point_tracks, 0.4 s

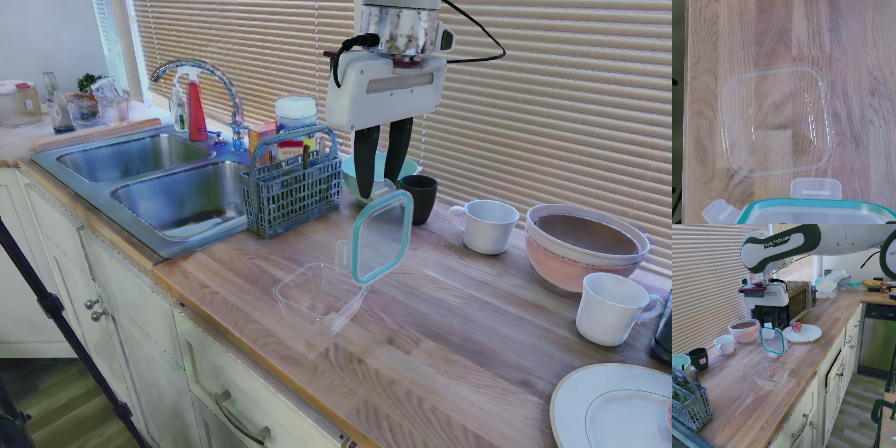R 58 -59 584, -7 88 46, 66 -30 69, 50. Camera 465, 1 -88 -47
0: (390.1, 89.7, 0.528)
1: (362.7, 186.6, 0.560)
2: (393.2, 174.7, 0.607)

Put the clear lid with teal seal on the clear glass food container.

0: (359.6, 119.9, 0.523)
1: (353.3, 221.0, 0.542)
2: (378.6, 203.7, 0.593)
